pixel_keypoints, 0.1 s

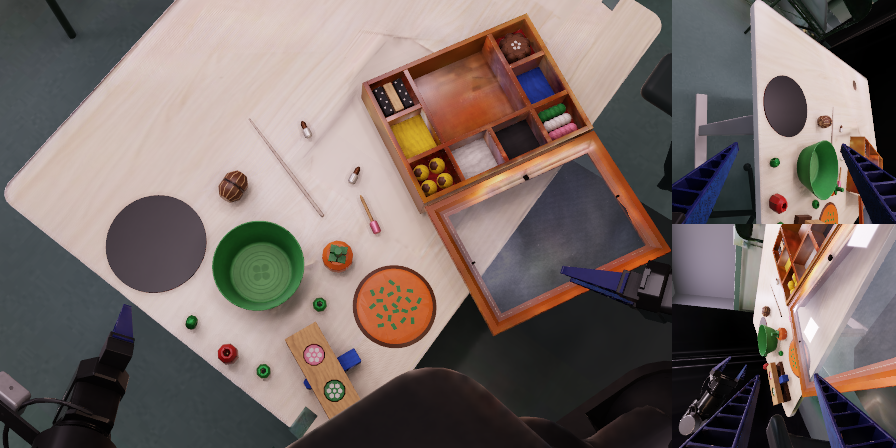R 285 60 990, -83 -28 49, 44 23 87, 55. L -269 136 986, -4 -65 76, 47 -68 -56, 103. Camera 1105, 0 -27 -96

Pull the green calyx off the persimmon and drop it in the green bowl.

R798601504686571501705563505 L274792492306612484299711497
